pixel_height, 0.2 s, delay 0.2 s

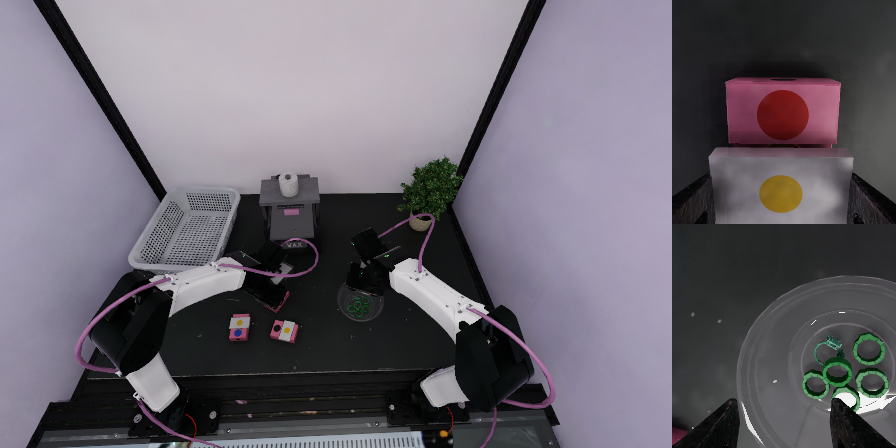R 77 735 403, -24 93 29, 95 29 -14, 39. L -170 808 399, 11 98 19, 87 -1 -49, 53. Camera 847, 2 76 65, 100 -2 0

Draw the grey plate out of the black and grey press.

R341276120518519541504 L273300028497500503493
